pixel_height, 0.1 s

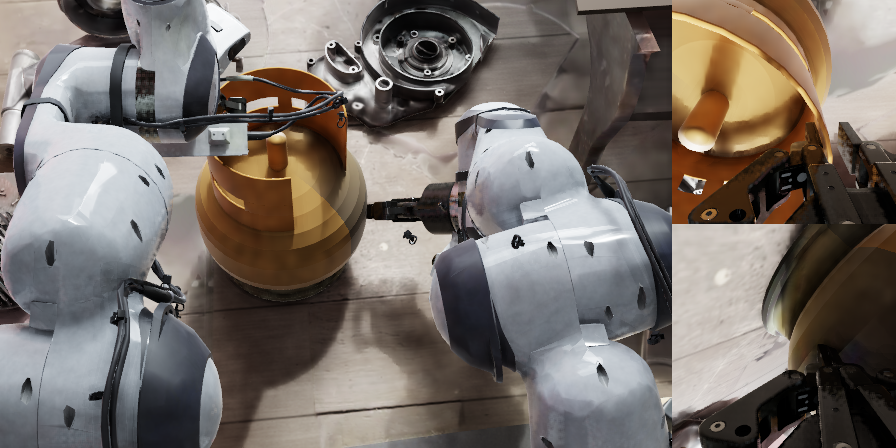R 50 1149 762, -78 54 32, -63 -64 -45, 1. L -180 955 750, -1 98 19, -100 0 -5, 20. Camera 1144, 0 84 54, 100 0 0

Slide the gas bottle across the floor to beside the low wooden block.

R364211000500500501499 L195140187500500500501
